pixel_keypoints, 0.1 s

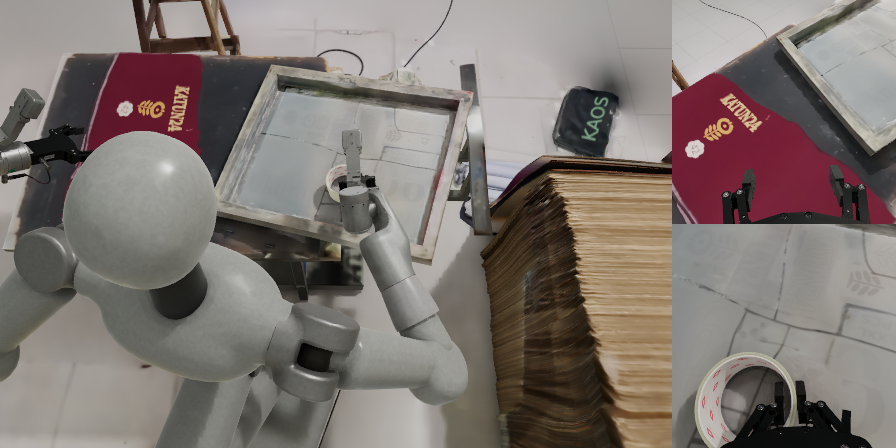R 53 -114 1272, 5 -34 94, 99 -12 -10, 11. L -541 -180 1113, 56 -32 77, 72 64 -26, 71. Camera 1227, 0 -39 -92

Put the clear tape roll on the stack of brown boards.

R522452500518433500526432501
